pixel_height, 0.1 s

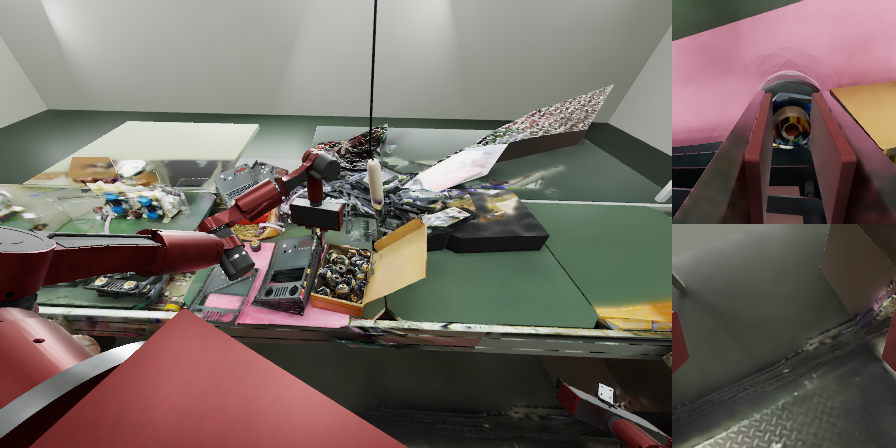R 638 788 255, 31 71 63, 89 2 -46, 92. L -51 644 664, 3 100 -9, 95 -6 -30, 16. Base. Head 29 40. Camera 704, 1 65 76, 100 -1 0

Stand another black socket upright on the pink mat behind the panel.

L312234081500500500484 B500500499 E500500
